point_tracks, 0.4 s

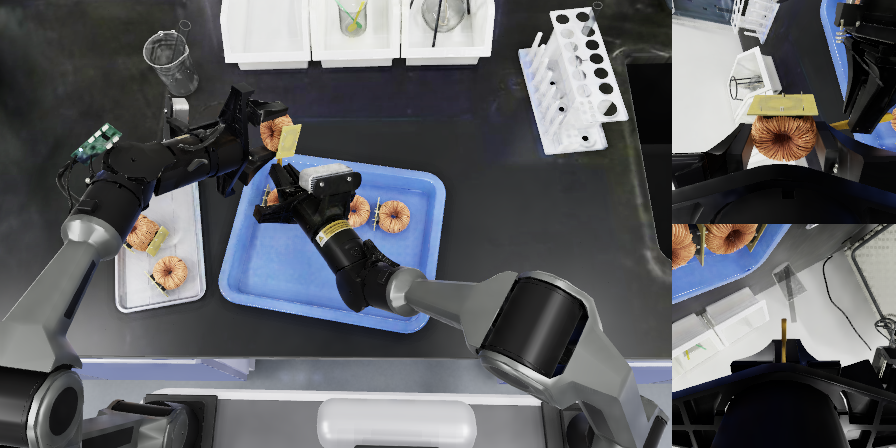R -78 -76 800, -54 -69 49, -79 20 -59, 4. L -88 -128 738, 63 -36 68, -25 74 62, 53. Camera 856, -7 -36 -93
0: (326.1, 228.9, 0.741)
1: (290.3, 172.2, 0.807)
2: (277.0, 174.4, 0.793)
10: (202.4, 154.6, 0.656)
11: (267.8, 152.8, 0.761)
12: (277.1, 107.7, 0.715)

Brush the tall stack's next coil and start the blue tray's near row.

0: (345.1, 211.8, 0.749)
1: (306.5, 155.3, 0.809)
2: (295.2, 158.6, 0.799)
10: (203.0, 154.9, 0.657)
11: (271.2, 141.8, 0.749)
12: (274.9, 121.3, 0.729)
